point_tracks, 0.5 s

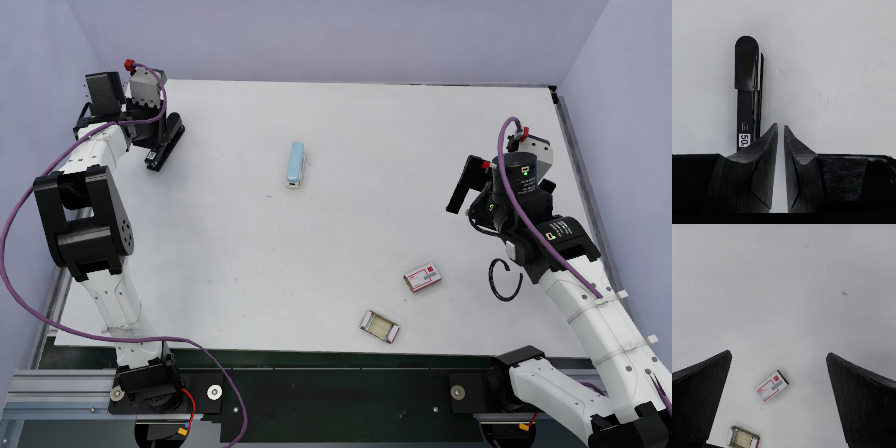R 257 -40 864, 7 -42 91, 95 30 7, 94. L -375 -196 1082, 22 -31 93, 96 22 -16, 6. Camera 948, 1 -49 -87
0: (498.0, 230.5, 0.755)
1: (451.9, 191.3, 0.860)
2: (512.4, 211.3, 0.868)
10: (132.6, 143.3, 0.971)
11: (170.9, 136.1, 1.080)
12: (160.4, 133.8, 1.084)

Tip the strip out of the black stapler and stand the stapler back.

0: (498.0, 230.5, 0.755)
1: (452.0, 191.2, 0.860)
2: (512.4, 211.2, 0.868)
10: (118.7, 137.9, 0.979)
11: (167.2, 129.9, 1.082)
12: (136.4, 120.7, 1.090)
